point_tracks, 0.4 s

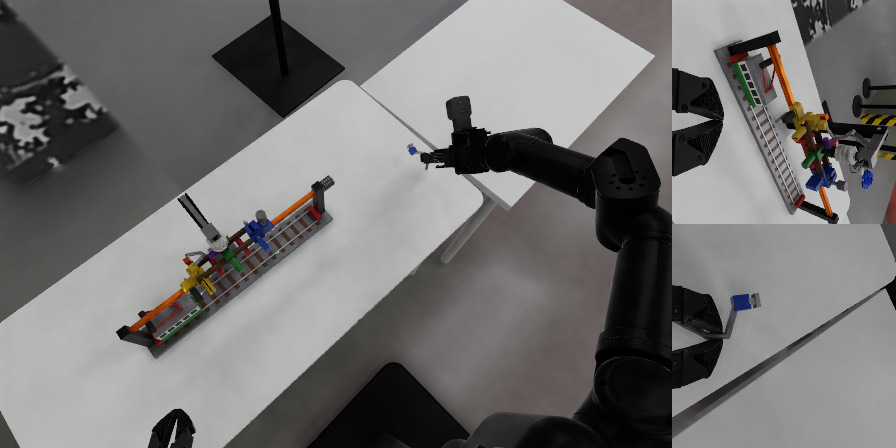R 261 -189 1159, -23 -14 96, 96 -18 20, 6. L -273 334 710, -11 -53 84, 99 -12 5, 0. Camera 1053, 0 -39 -92
0: (450.5, 155.5, 1.043)
1: (425.0, 157.1, 1.156)
2: (433.6, 155.8, 1.161)
10: (159.0, 494.1, 0.609)
11: (182.6, 417.8, 0.710)
12: (170.8, 419.5, 0.709)

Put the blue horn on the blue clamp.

0: (450.7, 154.4, 1.041)
1: (426.1, 155.7, 1.155)
2: (432.6, 154.7, 1.159)
10: (158.9, 494.1, 0.609)
11: (182.5, 417.8, 0.710)
12: (170.7, 419.5, 0.709)
